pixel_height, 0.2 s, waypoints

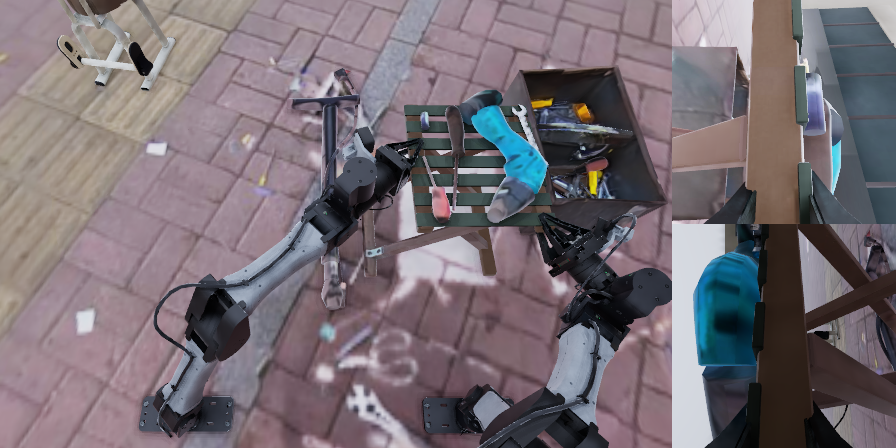R 375 683 306, -56 -2 83, -3 100 0, 21. L 152 676 466, 71 3 70, 4 -100 1, 21. Camera 992, -1 91 41, 100 1 0

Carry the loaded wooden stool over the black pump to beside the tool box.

R544222300502500498490 L416146313506497498490
